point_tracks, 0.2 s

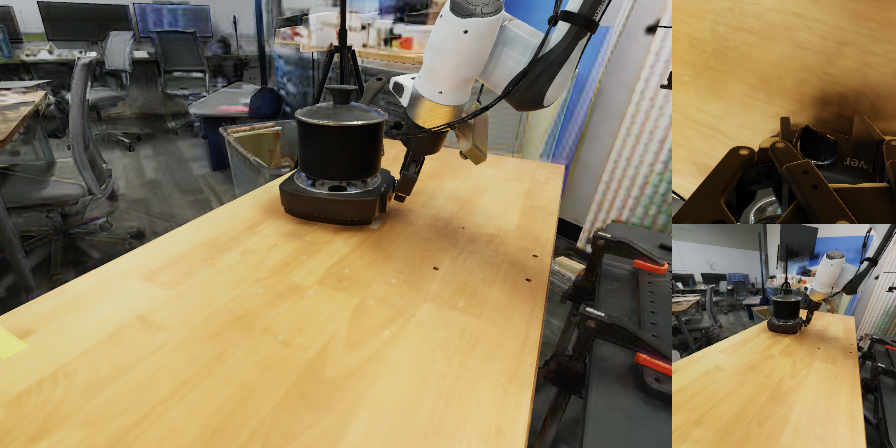R 130 -69 770, -14 64 76, -29 70 -65, 49. Camera 331, 1 -89 -45
0: (421.4, 139.8, 0.680)
1: (405.7, 177.6, 0.793)
2: (399.2, 200.4, 0.748)

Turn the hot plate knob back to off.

0: (420.0, 138.9, 0.681)
1: (404.3, 178.7, 0.790)
2: (398.6, 197.5, 0.753)
